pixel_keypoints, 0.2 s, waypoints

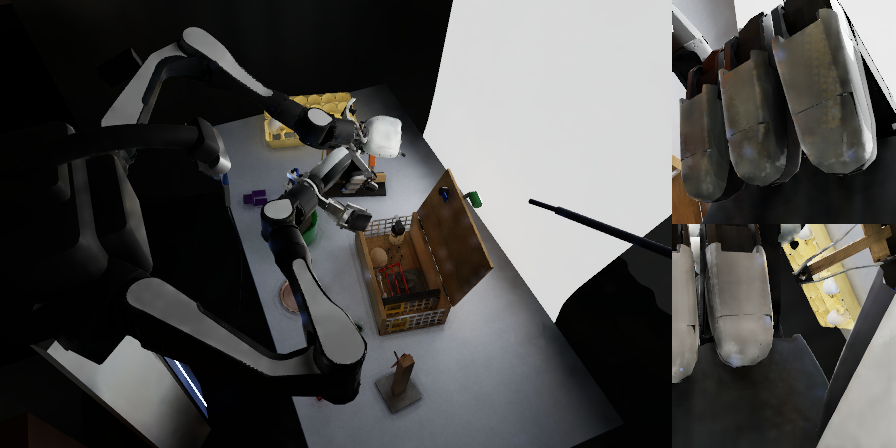R 65 -42 1009, 51 48 71, -22 87 -43, 69, tips 31 120 70, 34 26 78, 22 72 5, 35 72 -11, 51 70 -24. L 94 -189 1248, 0 53 85, 100 -1 1, 34, tips 37 -102 73, 37 -42 74, 19 -71 12, 34 -70 -2, 41 -78 -26. Camera 1023, 0 -60 -80

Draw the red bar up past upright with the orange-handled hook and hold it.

R484424522519441522514501515t500501500i500499500 L540338500549388500524389500t500501500i500500500
